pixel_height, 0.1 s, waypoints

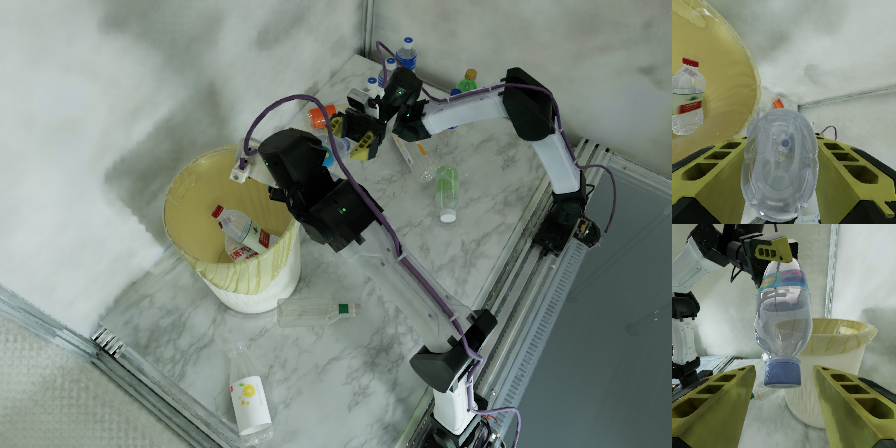R 7 733 615, -58 -13 -81, -82 3 58, 57. L -85 616 502, -25 46 85, 34 -78 52, 47. Camera 1029, -1 86 51, 100 1 0

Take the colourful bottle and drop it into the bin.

R347144296500500501501 L285159420500501499493
